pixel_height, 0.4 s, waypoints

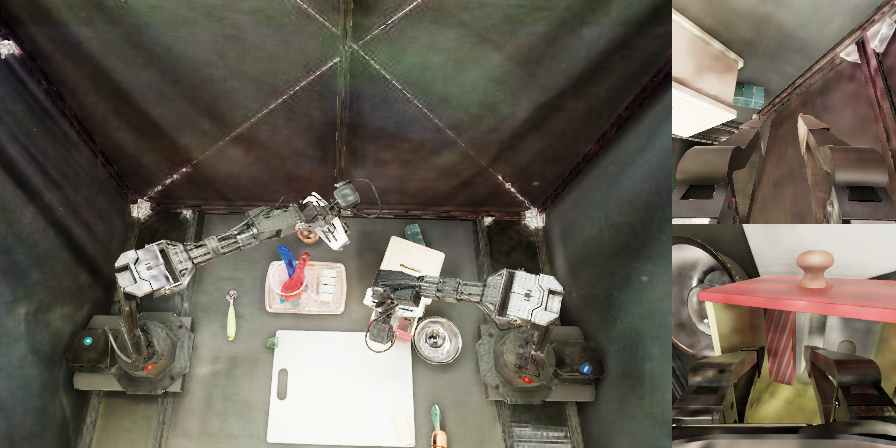R 196 1194 321, 34 93 -12, -87 36 33, 34. L 38 1079 527, 53 79 32, -52 0 85, 20. Camera 1253, 1 90 44, 100 -2 0

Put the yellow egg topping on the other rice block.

R402313075500500500499 L344225174500500500501
